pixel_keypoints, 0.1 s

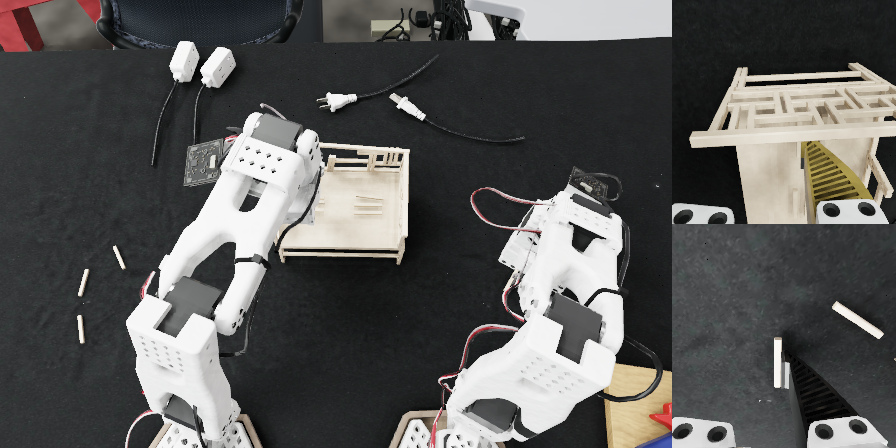R 210 67 554, -2 45 89, 83 51 -24, 2. L -35 -26 524, 4 32 95, 3 -95 32, 11. Camera 545, 0 -43 -90

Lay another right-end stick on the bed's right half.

R711504442658571454675579459 L454461444473506457465556452
